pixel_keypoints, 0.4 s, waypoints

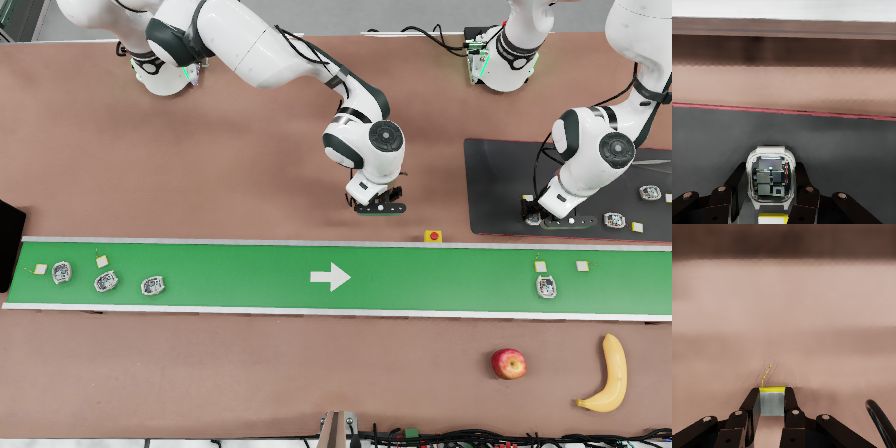R 108 -56 1121, 2 34 94, -100 2 1, 24. L 542 -23 1102, 2 33 94, -100 2 1, 42. Camera 1055, -2 -33 -94

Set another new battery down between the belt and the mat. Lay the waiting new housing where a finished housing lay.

R542443499548469500528470500 L717462500682488500710487500
